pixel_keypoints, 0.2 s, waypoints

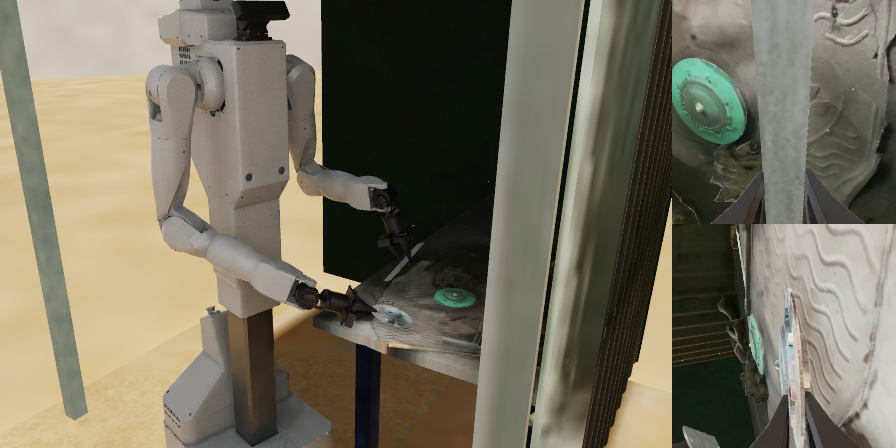R 109 262 1757, 93 28 25, -34 90 26, 10. L 224 107 1917, 33 92 21, -82 17 54, 25. Base. Head 0 56. Camera 891, 0 -94 -34

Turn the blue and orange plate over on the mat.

R499614499537624500536633499 L557499500565550496572549503 B500500500
